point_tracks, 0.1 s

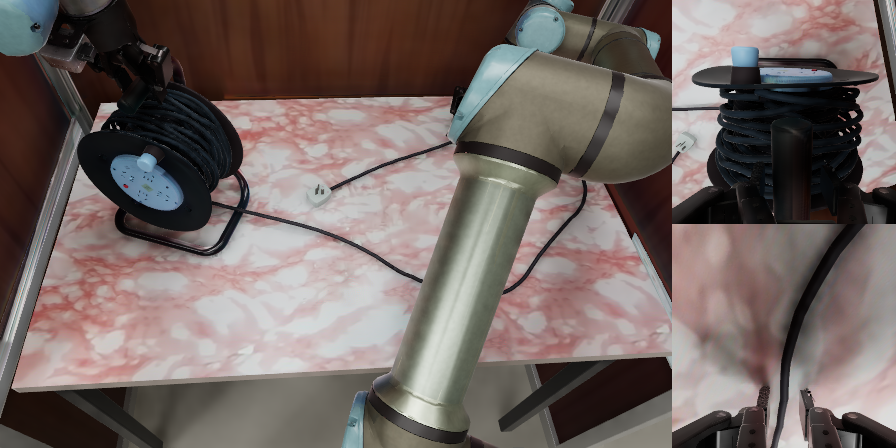R 267 -194 1074, -43 70 57, 53 71 -47, 26. L -284 -199 719, 3 40 92, -96 -25 13, 49. Camera 779, 3 -57 -82
0: (490.3, 89.5, 1.006)
1: (450.4, 129.8, 1.085)
2: (463.9, 142.7, 1.063)
10: (106.2, 26.9, 0.609)
11: (122.6, 84.3, 0.724)
12: (164.9, 94.2, 0.714)

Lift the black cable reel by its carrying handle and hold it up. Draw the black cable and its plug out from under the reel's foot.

0: (490.4, 89.4, 1.006)
1: (450.4, 129.7, 1.085)
2: (463.9, 142.7, 1.063)
10: (105.0, 28.1, 0.609)
11: (121.8, 85.4, 0.724)
12: (163.7, 95.2, 0.714)
